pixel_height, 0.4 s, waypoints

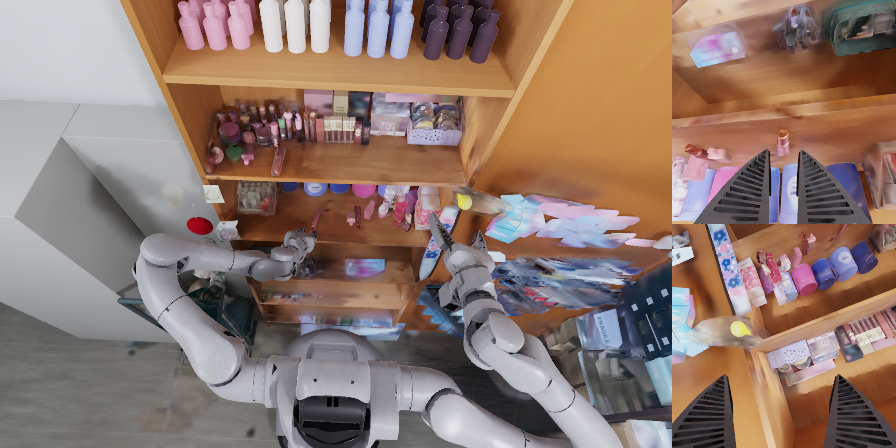R 307 779 474, 7 36 93, -93 -32 19, 119. L -79 1211 705, 18 67 72, -97 0 25, 33. Camera 1270, 2 85 52, 100 -2 0

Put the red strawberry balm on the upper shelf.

R455226491500500500499 L291219066499457490501
